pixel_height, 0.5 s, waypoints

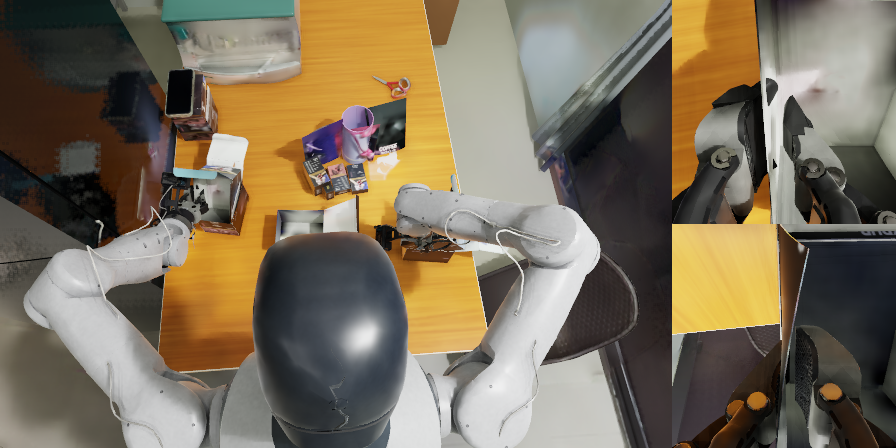R 235 1107 398, 28 96 2, 5 -3 100, 2. L -396 1114 551, 11 50 86, 99 -2 -12, 3. Camera 1242, -1 93 38, 100 1 0

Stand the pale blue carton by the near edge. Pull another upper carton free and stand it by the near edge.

R428242147500500500498 L199192138500500500497
